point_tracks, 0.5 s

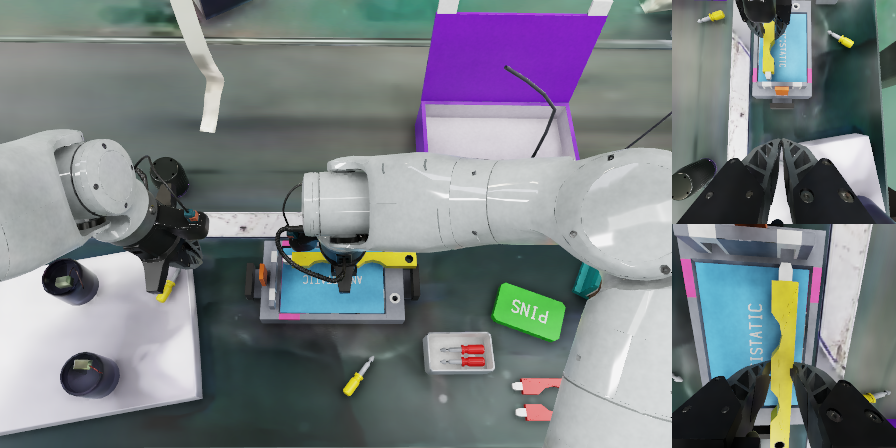R 18 59 851, 1 33 94, 0 -94 33, 25. L -206 50 751, 25 37 89, 0 92 -38, 0. Camera 859, 1 -38 -92
0: (347.5, 237.3, 0.738)
1: (346.7, 272.3, 0.844)
2: (346.4, 246.3, 0.859)
10: (148.5, 228.6, 0.643)
11: (195.0, 264.7, 0.747)
12: (196.5, 251.7, 0.754)

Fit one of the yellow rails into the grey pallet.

0: (336.9, 236.8, 0.740)
1: (336.9, 267.9, 0.848)
2: (336.9, 249.8, 0.858)
10: (148.4, 228.5, 0.643)
11: (195.0, 264.6, 0.747)
12: (196.4, 251.7, 0.754)
